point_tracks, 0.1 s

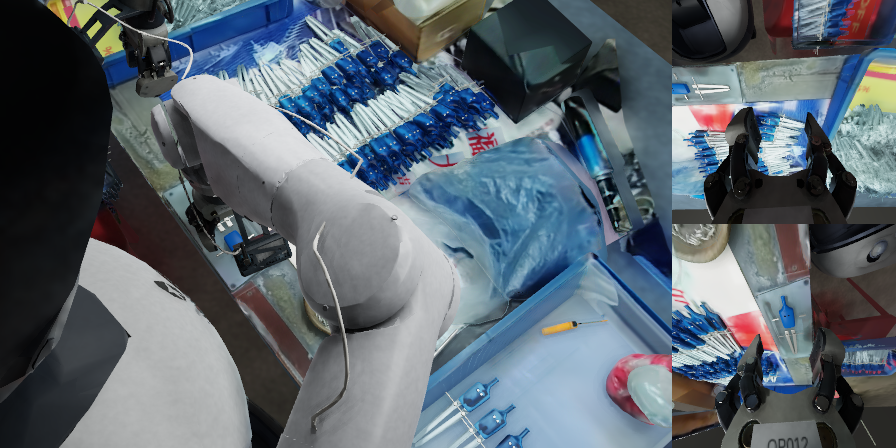R -144 5 977, 0 48 88, -91 37 -20, 68. L -284 -218 1030, -21 58 78, -58 -72 38, 63. Camera 949, 0 -47 -88
0: (220.9, 182.6, 0.872)
1: (262.6, 216.2, 0.986)
2: (204.1, 239.4, 0.969)
10: (144.2, 11.0, 0.936)
11: (131.7, 60.2, 1.046)
12: (158.2, 95.7, 1.014)

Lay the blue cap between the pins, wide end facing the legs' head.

0: (217.2, 165.6, 0.839)
1: (267.7, 204.6, 0.952)
2: (192.3, 222.9, 0.938)
10: (144.0, 11.0, 0.936)
11: (131.4, 60.0, 1.046)
12: (158.0, 95.7, 1.014)
